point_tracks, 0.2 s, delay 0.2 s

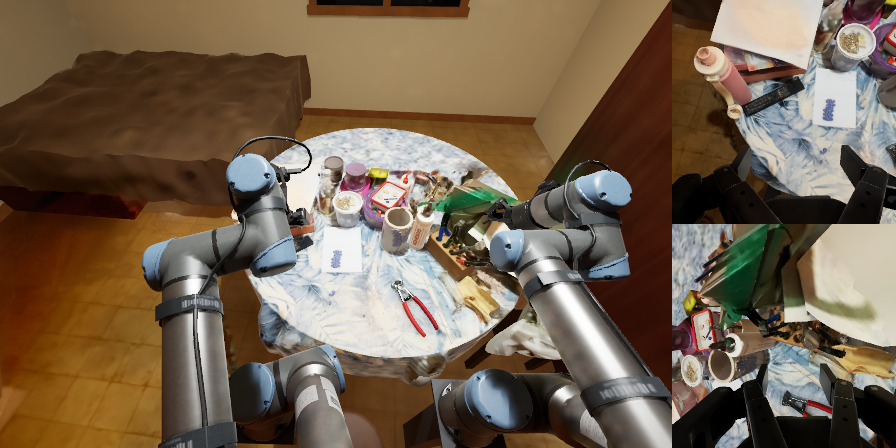R 438 15 815, -13 24 96, 61 79 -12, 55. L -140 10 767, -1 28 96, 100 -8 3, 88. Camera 937, -2 -64 -77
0: (526.8, 218.2, 0.700)
1: (485.1, 219.0, 0.820)
2: (503.1, 240.2, 0.811)
10: (273.2, 213.1, 0.652)
11: (303.0, 226.0, 0.769)
12: (261.6, 229.5, 0.765)

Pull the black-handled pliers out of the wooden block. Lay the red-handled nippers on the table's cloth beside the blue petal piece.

0: (524.4, 223.6, 0.725)
1: (484.9, 222.3, 0.845)
2: (498.7, 245.8, 0.834)
10: (284.3, 217.7, 0.663)
11: (311.7, 230.3, 0.780)
12: (270.9, 234.6, 0.775)
